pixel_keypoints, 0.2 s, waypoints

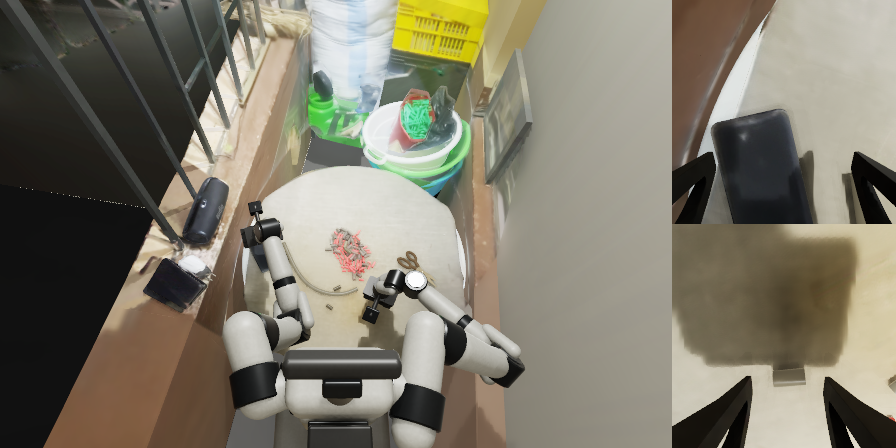R 138 253 1265, -3 52 85, -91 -37 20, 45. L -256 38 1342, -14 6 99, 96 -23 15, 86. Camera 1242, 3 -52 -86

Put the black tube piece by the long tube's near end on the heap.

R548592500553620500533606502 L420515488441516488408519492
